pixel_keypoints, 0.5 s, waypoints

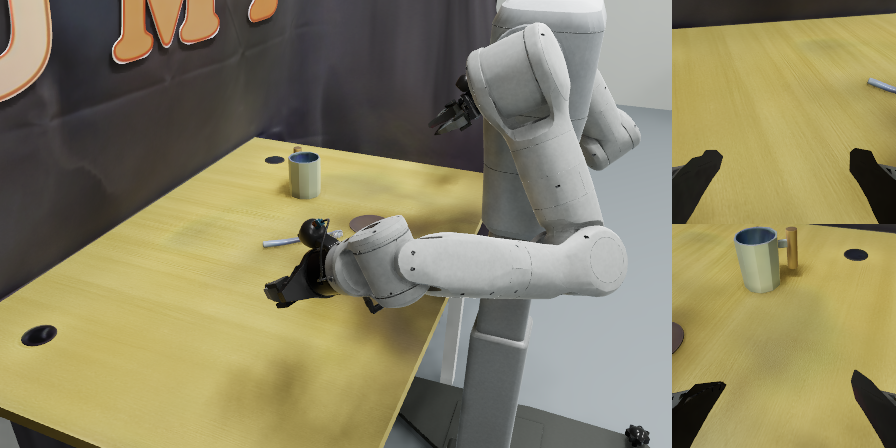R 261 -252 1578, -81 52 25, 0 -43 90, 82. L -80 87 962, -58 16 80, 69 -41 59, 82. Camera 696, 0 -88 -48

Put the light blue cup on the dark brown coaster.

L440519672435481647392527680
